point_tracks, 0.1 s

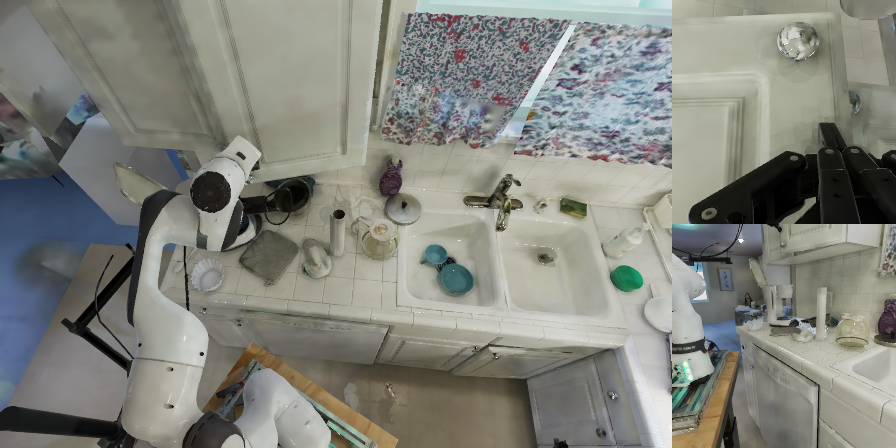R -259 -162 955, -12 -32 94, -99 13 -8, 0. Camera 1517, 0 -52 -85
0: (230.3, 170.4, 0.842)
1: (241.4, 161.8, 0.956)
2: (233.7, 162.7, 0.955)

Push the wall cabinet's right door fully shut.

0: (226.8, 150.8, 0.862)
1: (241.0, 145.1, 0.976)
2: (233.4, 145.4, 0.976)
